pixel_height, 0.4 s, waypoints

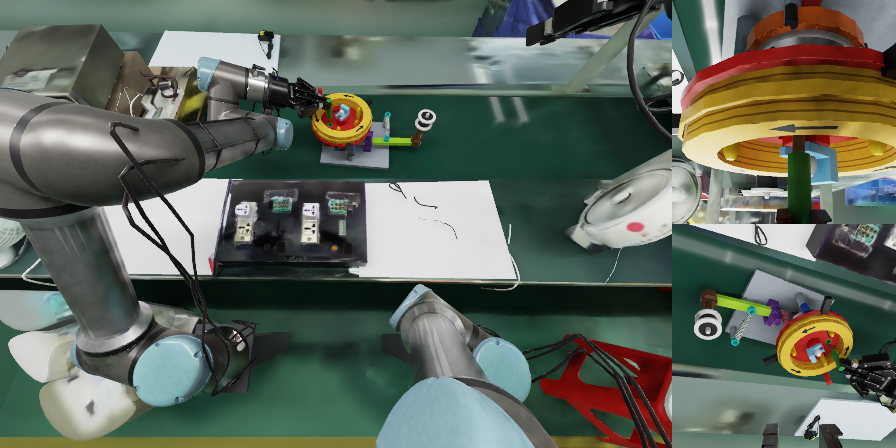R 285 221 372, -40 75 53, -90 -20 -40, 26. L -28 540 595, 92 38 11, -13 1 99, 14. Camera 753, 0 93 38, 100 0 0

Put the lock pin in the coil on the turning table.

R544033532500500500499 L326106205500501498486
